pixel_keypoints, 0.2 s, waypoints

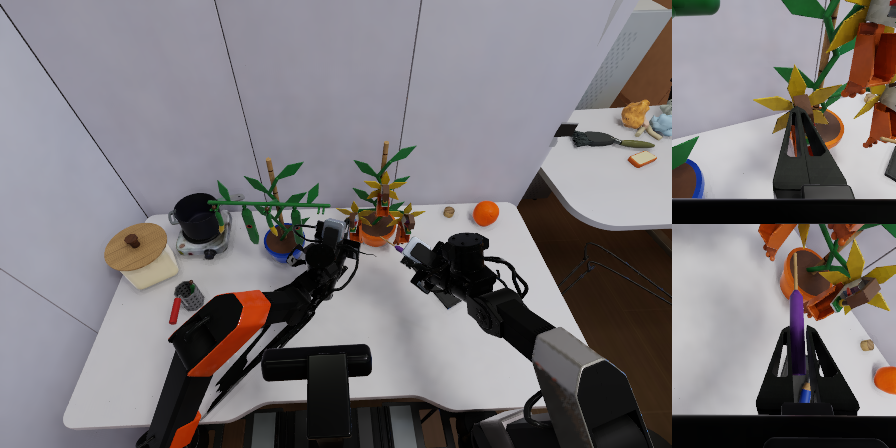R 172 74 765, -41 -23 88, 59 -80 6, 12. L 27 -4 810, 32 -72 61, 95 24 -21, 0. Camera 814, -1 -64 -77

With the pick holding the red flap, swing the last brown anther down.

R627594502585568501591558501 L485564465509505466495500471
